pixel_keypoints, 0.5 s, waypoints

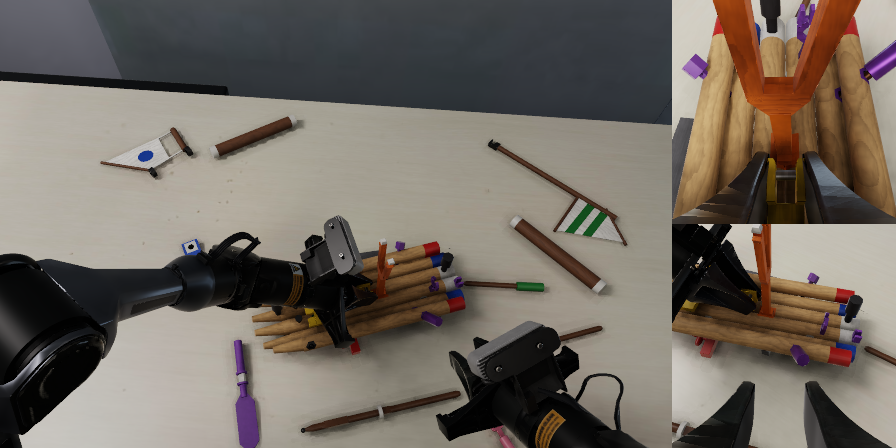R 154 151 602, -36 -32 88, 90 -36 24, 26. L 41 95 750, 75 17 64, 28 80 -53, 17. Camera 734, 0 -55 -83

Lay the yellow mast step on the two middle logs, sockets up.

R708798500615710499653683501 L461591508528614515524595502
